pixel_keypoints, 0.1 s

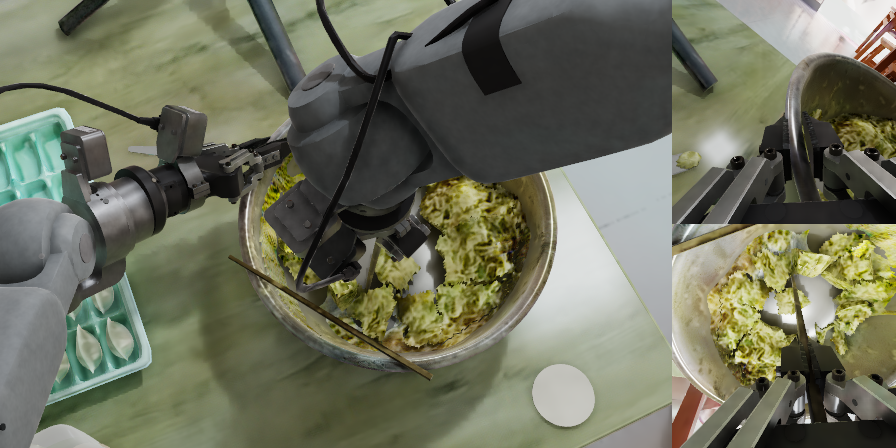R 48 10 972, 11 20 97, -68 -70 22, 6. L -53 -84 1084, 72 -34 60, 69 23 -69, 11. Camera 1065, 0 -41 -91

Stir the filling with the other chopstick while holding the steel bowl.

R568478499587534498572512498 L358435500456384504443378497
